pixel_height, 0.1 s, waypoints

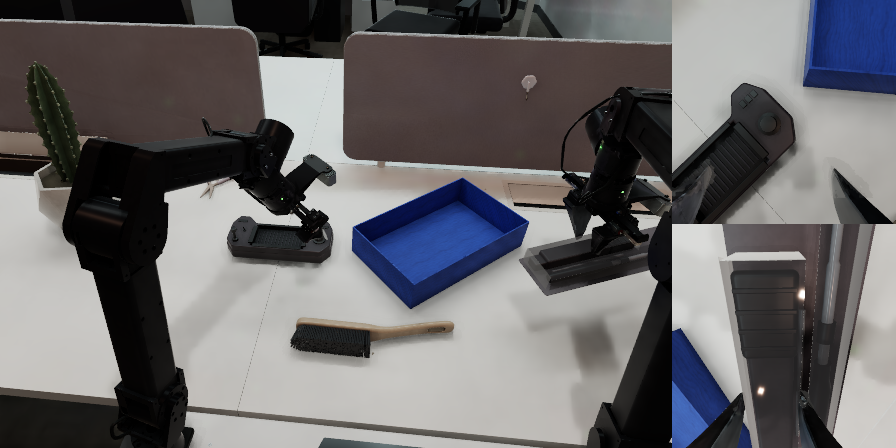R 421 541 583, 7 100 0, 24 -1 -97, 39. L -61 589 687, 37 86 34, 63 3 -78, 87. Camera 698, 0 65 76, 100 0 0

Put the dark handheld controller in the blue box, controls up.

R587241158500500500461 L300218113499527497501
